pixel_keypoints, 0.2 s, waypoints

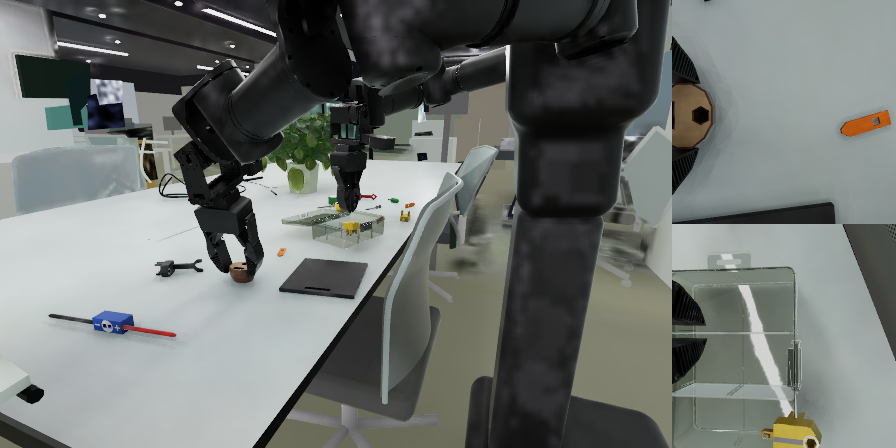R 32 -45 972, 0 96 28, -68 20 -70, 9. L -180 85 700, 8 86 51, 95 8 -29, 48. Camera 297, -1 -96 -28

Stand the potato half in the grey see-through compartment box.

R518400525522466527513470522 L395464506423551507397547503
